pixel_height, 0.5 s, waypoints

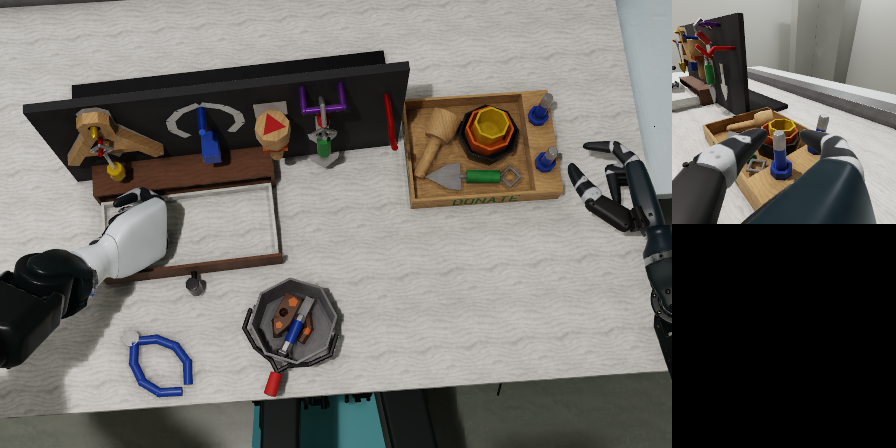R 325 1103 444, -80 1 60, 60 -3 80, 28, tips -6 69 200, 0 114 198, -12 80 139, -35 88 135, -57 99 133. L -288 1187 370, -39 79 47, 90 24 36, 14, tips -15 91 187, -7 158 172, 5 111 123, 28 117 119, 51 127 115. Camera 1231, 0 95 30, 100 0 0

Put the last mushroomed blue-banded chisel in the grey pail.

R580156128500500500506t500501500i500500500r500500500 L151224100504517499486t500500500
